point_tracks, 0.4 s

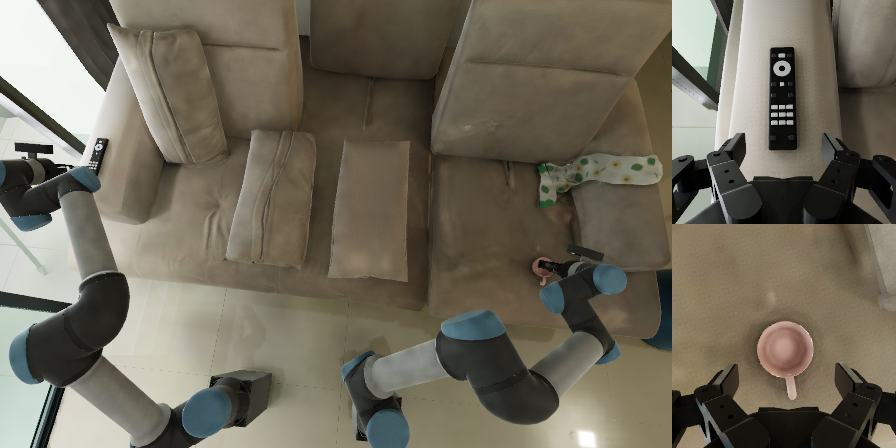R 735 152 1224, 10 3 99, 95 30 -10, 85. L -846 -180 1175, 5 -21 98, 100 9 -3, 68. Camera 1300, 0 -33 -95
0: (574.2, 272.8, 1.104)
1: (538.8, 264.3, 1.229)
2: (570.1, 274.1, 1.219)
10: (43.2, 170.9, 1.058)
11: (87.4, 169.6, 1.174)
12: (60.9, 167.4, 1.176)

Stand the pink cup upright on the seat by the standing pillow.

0: (569.6, 271.7, 1.129)
1: (535.3, 263.5, 1.253)
2: (566.0, 273.2, 1.243)
10: (43.3, 170.9, 1.058)
11: (87.6, 169.6, 1.174)
12: (61.0, 167.3, 1.177)
